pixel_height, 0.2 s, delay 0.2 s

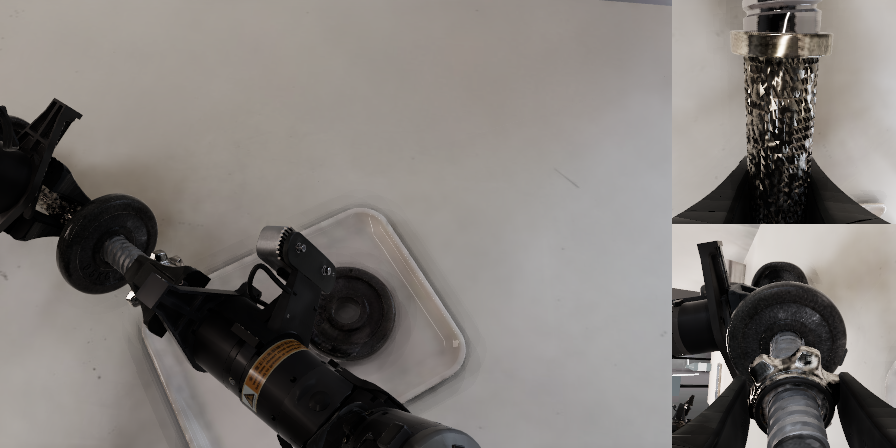R -140 535 239, -72 29 63, 39 92 2, 46. L -244 584 333, 43 90 11, 54 -35 77, 23. Camera 647, 0 88 48, 100 0 0

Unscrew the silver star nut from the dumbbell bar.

R163287112585469427489 L074213063500500500477
